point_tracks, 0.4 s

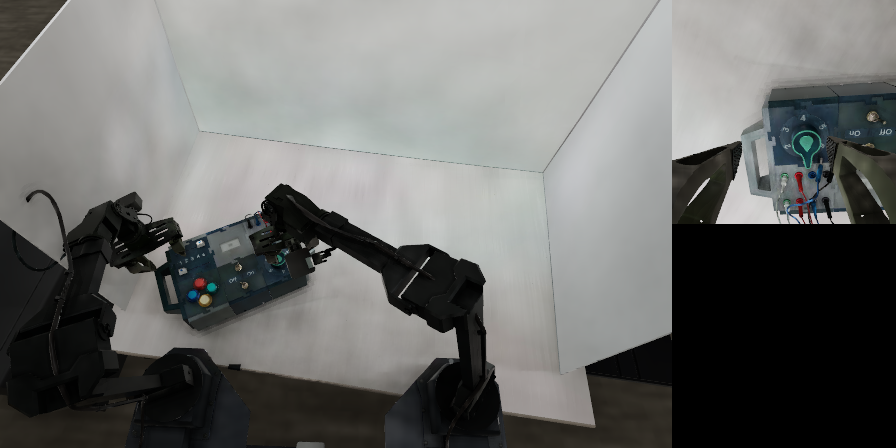R -99 67 869, 0 51 86, -93 31 -19, 67. L -384 81 875, 13 45 89, -89 44 -9, 67. Camera 995, 1 -51 -86
0: (286.4, 226.9, 0.766)
1: (310.2, 247.4, 0.877)
2: (273.6, 259.8, 0.861)
10: (136.3, 237.7, 0.768)
11: (149.8, 268.1, 0.871)
12: (185.3, 251.0, 0.878)

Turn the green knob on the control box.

0: (289.7, 227.8, 0.752)
1: (313.0, 248.1, 0.865)
2: (275.5, 260.8, 0.847)
10: (135.4, 241.5, 0.760)
11: (149.0, 271.7, 0.863)
12: (185.1, 254.3, 0.870)
